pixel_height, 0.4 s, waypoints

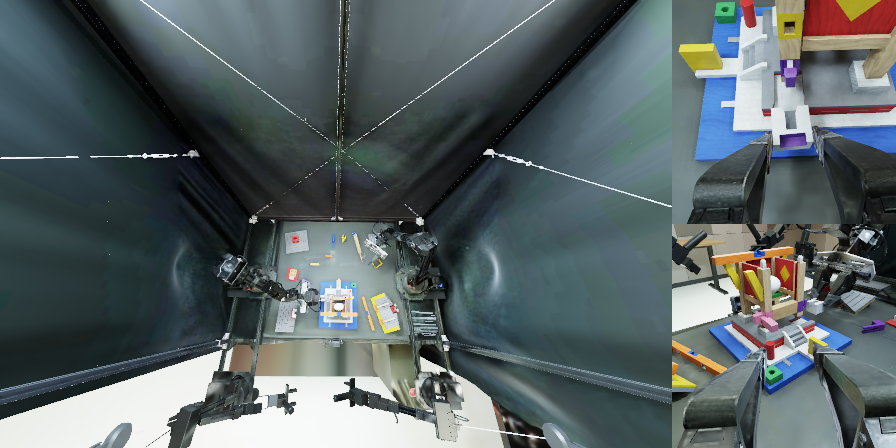R 186 1080 275, -62 -2 -78, -78 -2 62, 33. L -82 1159 84, 80 60 -2, 0 -2 -100, 29. Camera 1234, 1 90 43, 100 -1 0

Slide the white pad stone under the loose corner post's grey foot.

R366262154500500500501 L319299072502501500487
